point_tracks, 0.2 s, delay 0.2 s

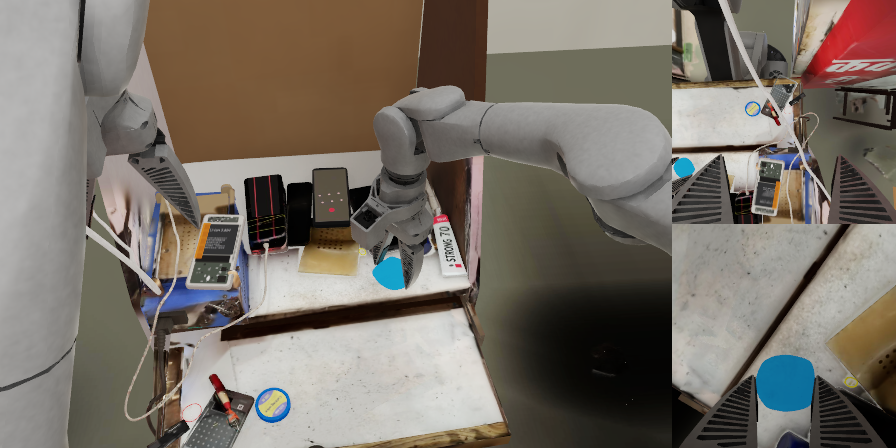R 105 81 1067, 2 66 75, -69 -54 49, 64. L -230 0 700, 5 70 71, -99 10 -3, 119. Camera 906, -2 -69 -73
0: (398.4, 225.3, 0.977)
1: (411.9, 283.2, 1.046)
2: (377.4, 256.1, 1.087)
10: (107.5, 142.4, 0.614)
11: (81.2, 230.0, 0.698)
12: (199.9, 217.6, 0.702)

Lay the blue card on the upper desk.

0: (397.7, 227.0, 0.980)
1: (410.6, 284.1, 1.050)
2: (377.3, 258.2, 1.089)
